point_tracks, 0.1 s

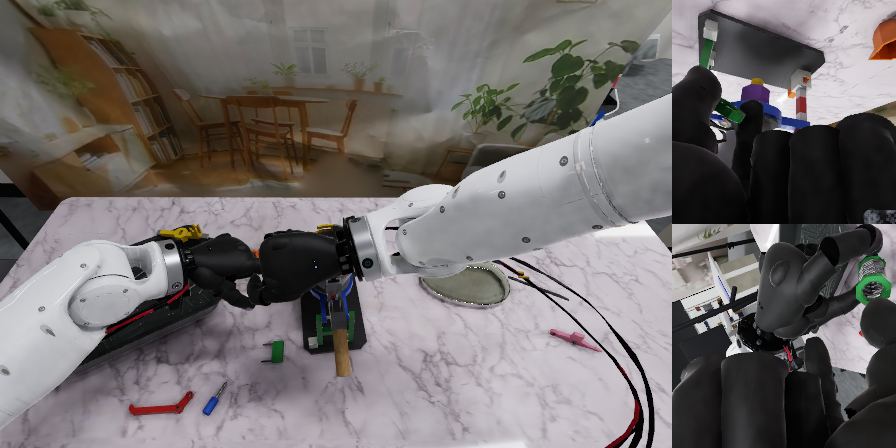R -92 78 538, -37 35 86, 92 5 38, 36, tips -22 -125 188, -6 -175 198, -24 -135 99, -2 -129 88, 10 -129 84. L -136 125 635, 50 79 36, 50 -60 62, 23, tips -13 139 197, 0 165 187, -23 135 90, -9 132 79, 7 126 76. Camera 705, 1 -68 -73
0: (296.7, 254.0, 0.435)
1: (255.0, 277.0, 0.527)
2: (292.3, 276.9, 0.549)
3: (-0.022, -0.125, 0.188)
4: (-0.006, -0.175, 0.198)
5: (-0.024, -0.135, 0.099)
6: (-0.002, -0.129, 0.088)
7: (0.010, -0.129, 0.084)
10: (215.9, 242.7, 0.592)
11: (266.1, 286.8, 0.648)
12: (250.6, 304.5, 0.622)
13: (-0.013, 0.139, 0.197)
14: (0.000, 0.165, 0.187)
15: (-0.023, 0.135, 0.090)
16: (-0.009, 0.132, 0.079)
17: (0.007, 0.126, 0.076)

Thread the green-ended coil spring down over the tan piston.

0: (296.7, 254.0, 0.435)
1: (254.1, 277.0, 0.527)
2: (293.2, 276.9, 0.549)
3: (-0.022, -0.126, 0.187)
10: (214.8, 239.1, 0.593)
11: (263.7, 286.9, 0.640)
12: (253.7, 297.9, 0.624)
14: (-0.001, 0.165, 0.187)
